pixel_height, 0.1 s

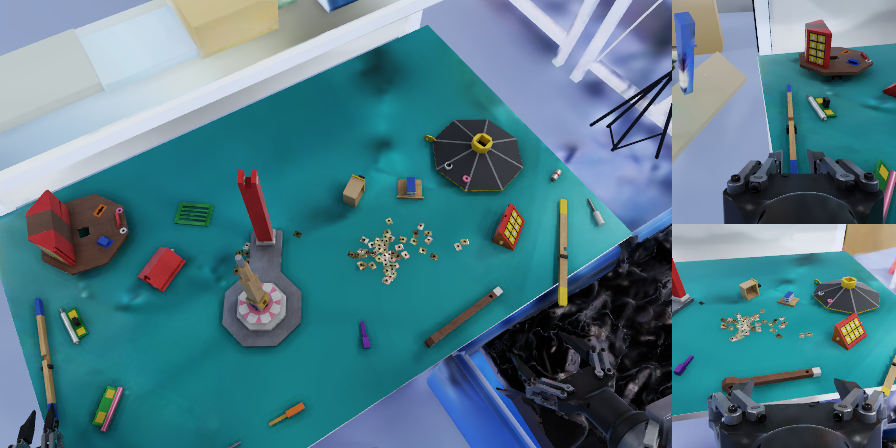R 320 760 166, -30 59 75, 92 -1 38, 90. L -499 861 74, -32 49 81, 93 0 37, 29. Camera 906, 0 89 45, 100 0 0

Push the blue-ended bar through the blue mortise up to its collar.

L043415042499499500499
